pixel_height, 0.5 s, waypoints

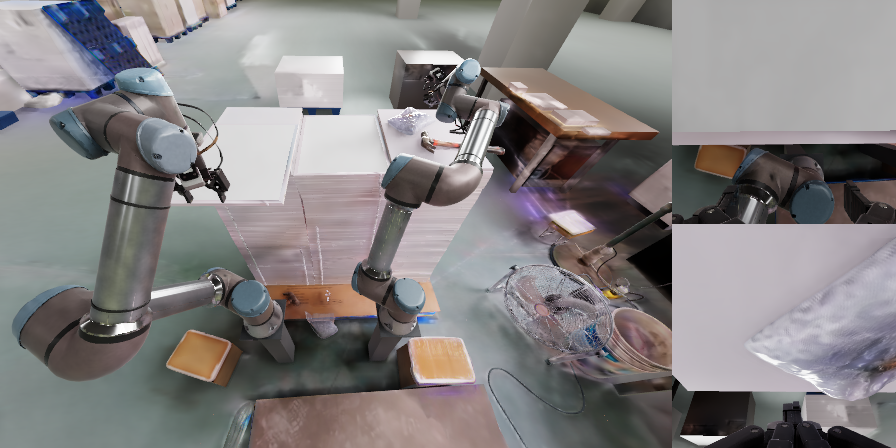R 453 450 1150, -1 64 77, -100 0 -1, 1. L -362 463 487, -1 100 0, 100 1 2, 88. Camera 567, 1 75 66, 100 -1 0

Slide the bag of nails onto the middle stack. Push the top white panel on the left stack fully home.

R434103110500500500499 L208201104500500500499
